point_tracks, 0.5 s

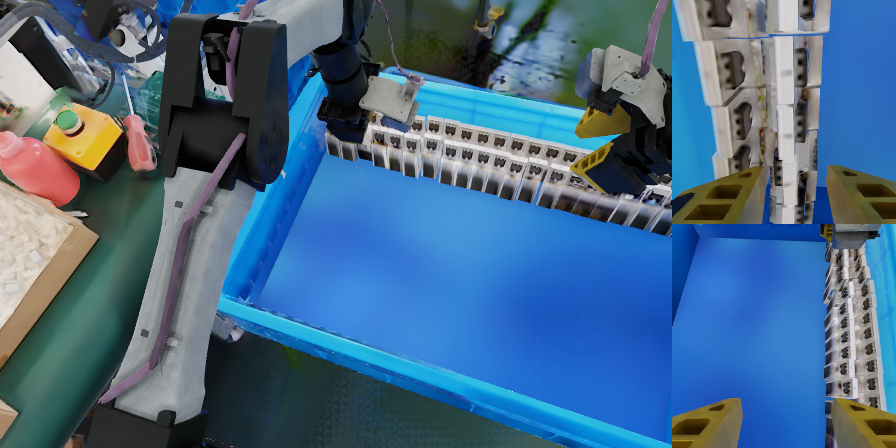R 266 -80 556, -57 18 80, 29 -87 41, 46. L 40 -153 812, 25 42 87, -33 89 -32, 31. Camera 745, -14 -45 -88
0: (715.0, 108.5, 0.460)
1: (582.5, 174.7, 0.543)
2: (588.2, 124.9, 0.570)
10: (343.0, 74.2, 0.707)
11: (356.4, 139.3, 0.803)
12: (366.9, 112.1, 0.820)

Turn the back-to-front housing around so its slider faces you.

0: (715.0, 108.6, 0.460)
1: (582.4, 174.9, 0.543)
2: (588.2, 124.8, 0.570)
10: (343.2, 75.0, 0.709)
11: (357.1, 139.8, 0.805)
12: (367.6, 112.5, 0.822)
